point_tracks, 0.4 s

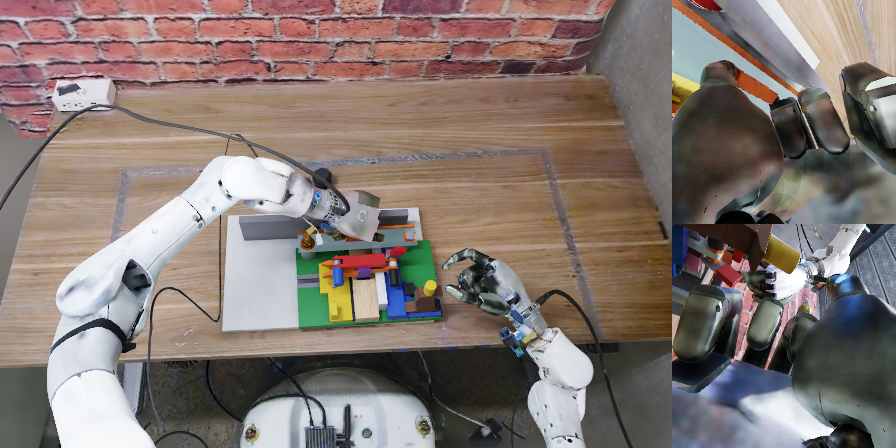R 205 98 1008, -87 -19 -46, 6 88 -48, 29, tips 41 -141 240, 43 -179 240, 32 -140 150, 53 -143 142, 67 -149 120. L 41 20 1157, -1 23 97, 100 -6 2, 47, tips -10 139 240, -10 199 239, 4 149 142, 22 154 132, 41 162 118. Camera 1123, 0 -48 -88
0: (497.2, 287.3, 1.063)
1: (446.6, 265.8, 1.020)
2: (450.8, 290.5, 0.997)
3: (0.041, -0.141, 0.240)
4: (0.043, -0.179, 0.240)
5: (0.032, -0.140, 0.150)
6: (0.053, -0.143, 0.142)
7: (0.067, -0.149, 0.120)
10: (358.1, 219.8, 1.040)
11: (371.4, 232.7, 1.158)
12: (339.5, 234.7, 1.156)
13: (-0.010, 0.139, 0.240)
14: (-0.010, 0.199, 0.239)
15: (0.004, 0.149, 0.142)
16: (0.022, 0.154, 0.132)
17: (0.041, 0.162, 0.118)

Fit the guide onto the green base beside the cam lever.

0: (497.2, 287.2, 1.063)
1: (446.6, 265.3, 1.020)
2: (450.9, 291.0, 0.996)
3: (0.041, -0.142, 0.239)
4: (0.043, -0.178, 0.239)
10: (358.1, 220.5, 1.041)
11: (373.9, 233.2, 1.158)
12: (337.1, 235.6, 1.157)
13: (-0.012, 0.135, 0.241)
14: (-0.011, 0.200, 0.239)
16: (0.022, 0.153, 0.132)
